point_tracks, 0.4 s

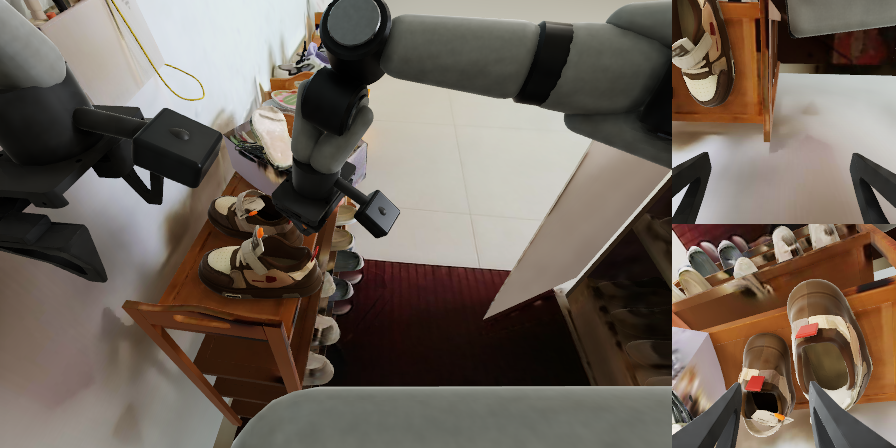R -34 -8 488, -10 51 85, -51 71 -48, 43. L -187 5 293, 2 69 73, -13 72 -68, 89. Base. Camera 471, -2 -69 -72
0: (316.9, 164.7, 0.386)
1: (324.2, 204.2, 0.504)
2: (301.1, 234.2, 0.473)
10: (29.8, 98.8, 0.206)
11: (84.5, 281.3, 0.256)
12: (154.9, 189.2, 0.330)
base: (0.000, 0.000, 0.000)

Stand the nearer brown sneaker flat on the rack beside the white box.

0: (306.7, 165.8, 0.390)
1: (311.6, 206.4, 0.506)
2: (293.5, 235.3, 0.476)
10: (30.5, 100.2, 0.206)
11: (84.8, 282.1, 0.256)
12: (155.2, 190.2, 0.330)
